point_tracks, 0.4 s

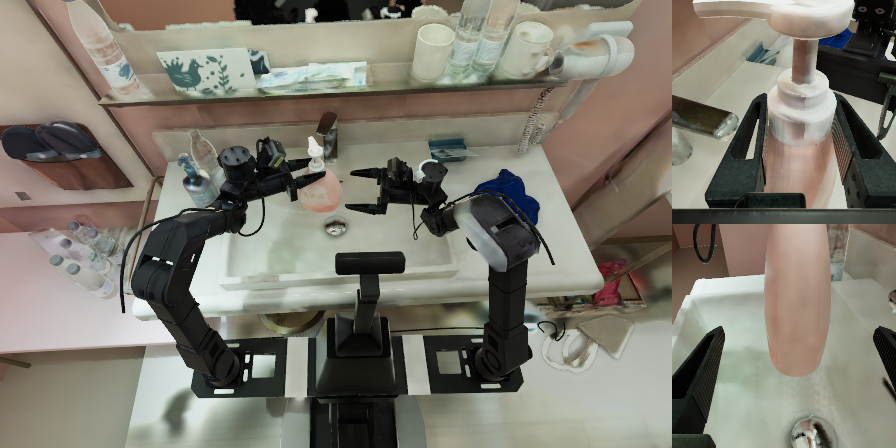R 42 -83 855, -100 -7 6, 9 -86 50, 91. L -44 -125 804, 92 -31 24, 39 79 -47, 34. Camera 879, -1 -51 -86
0: (404.2, 192.5, 0.848)
1: (352.1, 208.5, 0.827)
2: (355.3, 171.0, 0.883)
10: (264.8, 183.2, 0.774)
11: (321.0, 177.0, 0.791)
12: (312.2, 159.8, 0.816)

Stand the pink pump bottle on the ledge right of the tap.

0: (375.9, 189.5, 0.854)
1: (323.6, 205.5, 0.833)
2: (328.1, 169.1, 0.890)
10: (264.9, 183.2, 0.774)
11: (318.1, 171.5, 0.799)
12: (314.9, 165.1, 0.808)
